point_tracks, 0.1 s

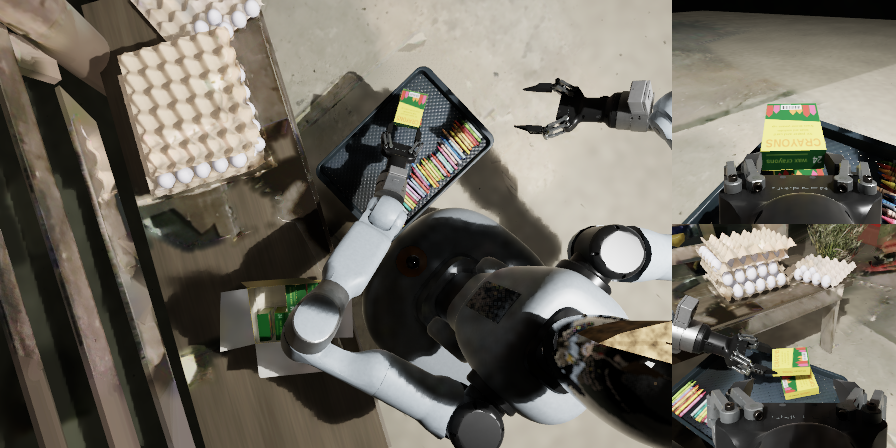R 414 -259 1012, -80 -17 58, 25 -96 7, 85. L 189 -270 1217, 25 -85 46, 96 27 -2, 66. Camera 1242, 0 -5 -100
0: (580.6, 109.6, 0.942)
1: (515.7, 130.6, 1.008)
2: (526.3, 86.2, 1.015)
10: (397.7, 158.8, 1.161)
11: (421.5, 128.2, 1.216)
12: (390.7, 119.5, 1.217)

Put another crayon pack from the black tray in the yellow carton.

0: (580.5, 109.8, 0.942)
1: (515.5, 130.8, 1.008)
2: (526.3, 86.1, 1.015)
10: (392.3, 169.2, 1.123)
11: (413.3, 136.7, 1.181)
12: (387.5, 129.2, 1.180)
